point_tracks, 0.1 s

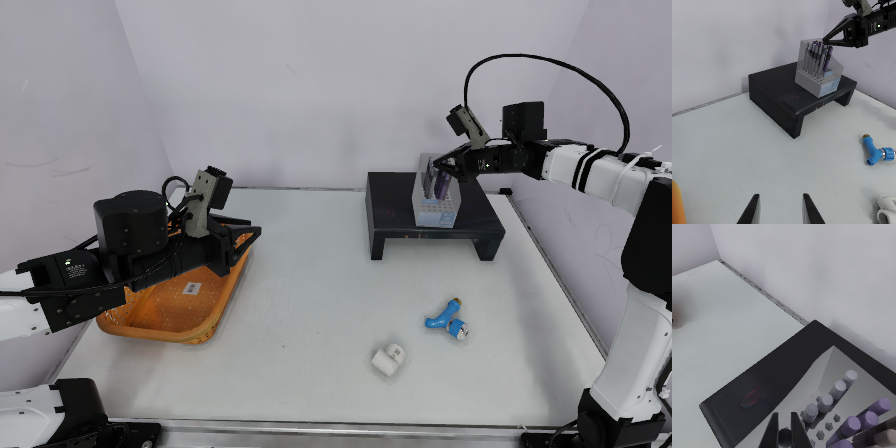R 236 -140 774, -68 -8 73, 67 -47 58, 7. L -145 9 570, 64 -28 72, 76 38 -53, 26. Camera 668, 1 -75 -66
0: (492.5, 159.8, 0.687)
1: (436.1, 165.2, 0.766)
2: (441.9, 160.9, 0.782)
10: (181.2, 253.3, 0.484)
11: (258.7, 234.6, 0.558)
12: (241.8, 224.2, 0.582)

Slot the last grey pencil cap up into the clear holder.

0: (492.5, 159.8, 0.687)
1: (434.5, 166.4, 0.762)
2: (443.5, 159.8, 0.787)
